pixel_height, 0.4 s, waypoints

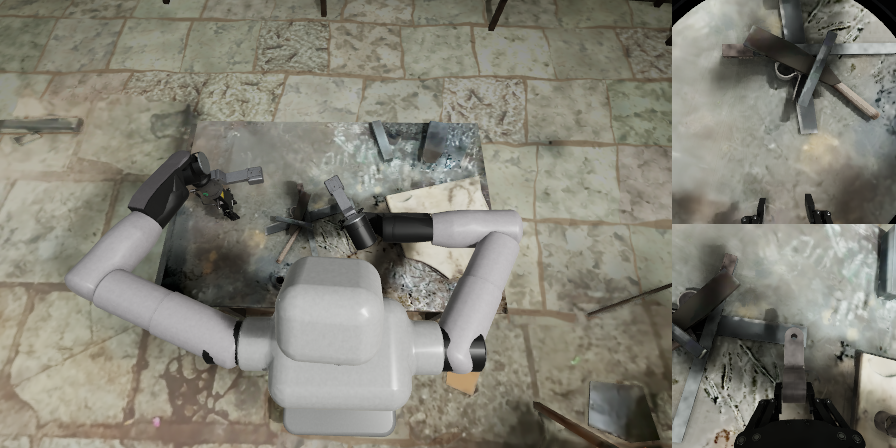R 33 1016 451, -6 85 52, 89 -19 41, 25. L -339 1017 477, 13 99 3, 21 0 -98, 47. Camera 1134, -1 92 38, 100 1 0

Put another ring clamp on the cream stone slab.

R397217100514502462486 L235209117500500500501
